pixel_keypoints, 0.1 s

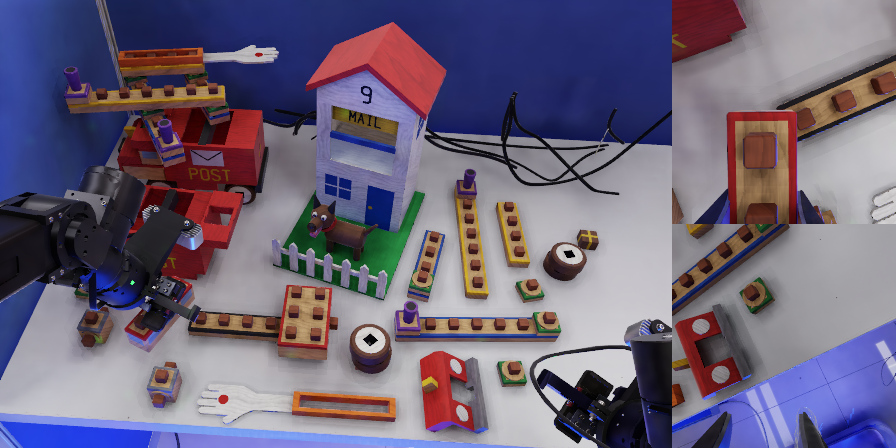R 249 193 582, -4 14 99, 82 57 -4, 31. L -222 102 737, 14 39 91, 89 36 -29, 31. Camera 701, 3 -68 -73

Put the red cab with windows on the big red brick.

R820834500726767500773815500 L347549501383601509369595494
